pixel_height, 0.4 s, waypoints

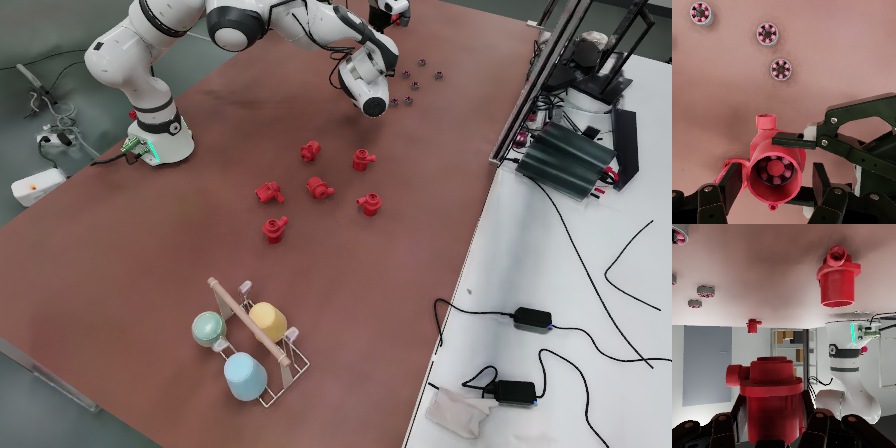R 179 684 1245, 8 18 98, -100 3 7, 49. L 180 662 1250, 3 100 3, -7 3 -100, 59. Camera 859, 5 80 60, 100 -6 0

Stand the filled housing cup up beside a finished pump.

R374063174500500500460 L375056196499500500501
